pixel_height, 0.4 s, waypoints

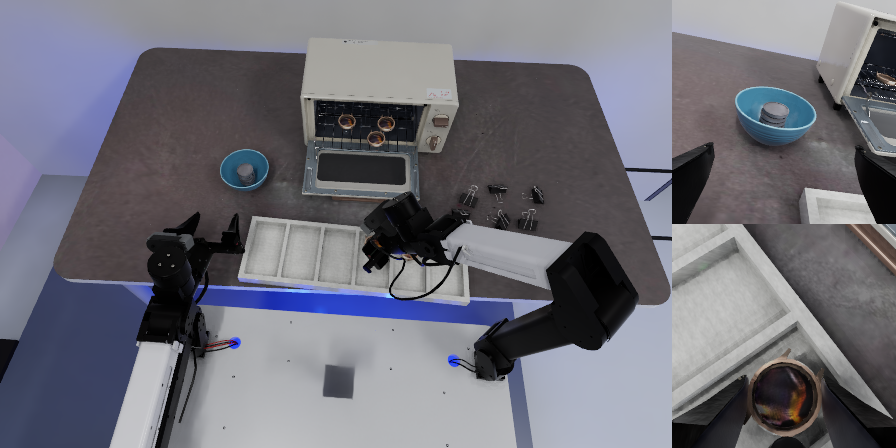R 100 817 411, -41 84 37, 67 0 74, 45. L -240 738 426, 20 17 96, 96 -21 -16, 88. Camera 857, 1 87 49, 100 -2 0

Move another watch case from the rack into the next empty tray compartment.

R372246020501500501490 L216219119
